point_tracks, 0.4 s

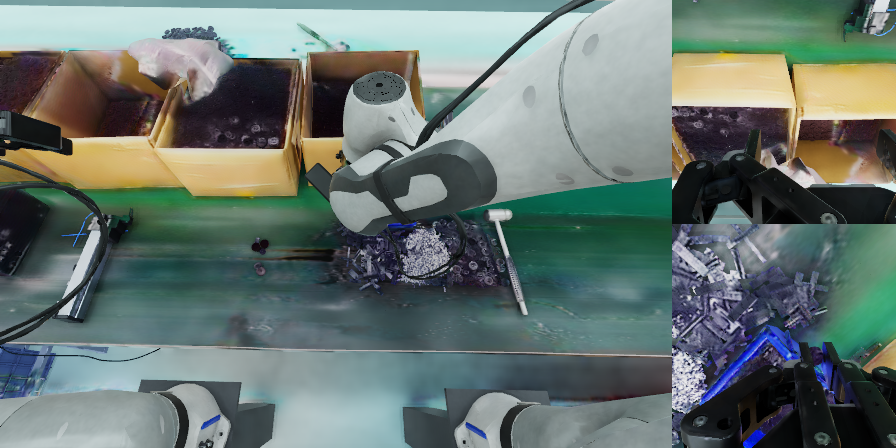R 52 -47 722, -1 38 93, -67 -69 27, 14. L -405 -103 431, 1 1 100, -100 0 1, 88. Camera 713, 0 -47 -89
0: (363.9, 176.2, 0.611)
1: (364.0, 208.5, 0.718)
2: (353.9, 198.5, 0.727)
10: (-78.6, 118.1, 0.311)
11: (-1.4, 148.6, 0.431)
12: (77.0, 148.4, 0.430)

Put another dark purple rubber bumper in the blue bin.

0: (411.4, 162.9, 0.613)
1: (403.0, 193.7, 0.722)
2: (396.4, 187.9, 0.728)
10: (-78.7, 118.1, 0.311)
11: (-1.5, 148.6, 0.431)
12: (76.9, 148.5, 0.430)
